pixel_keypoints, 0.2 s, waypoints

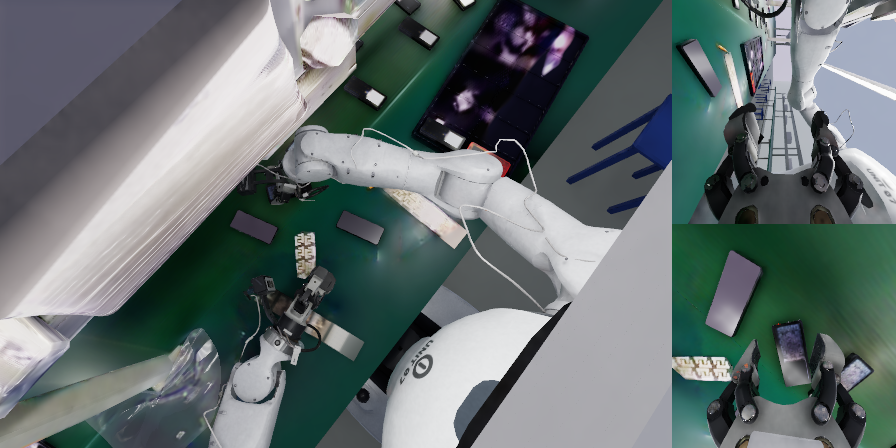R -165 -92 935, -49 22 84, -9 -98 20, 72. L -26 103 746, 52 -84 13, -8 -20 -98, 71. Camera 952, 0 -20 -98

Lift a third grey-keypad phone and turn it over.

R458420507442467507439423505 L458646500485570496490574504
